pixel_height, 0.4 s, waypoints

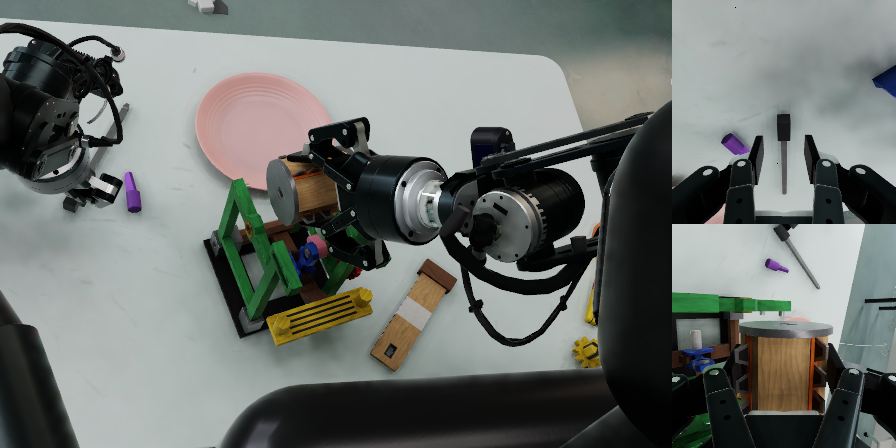R 139 627 379, -47 76 44, -33 -62 72, 63. L -106 796 434, 4 97 24, -96 -3 28, 40. Camera 857, 23 85 47, 96 -27 0

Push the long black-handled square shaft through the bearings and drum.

R298196216500502499482 L066190061500500500499
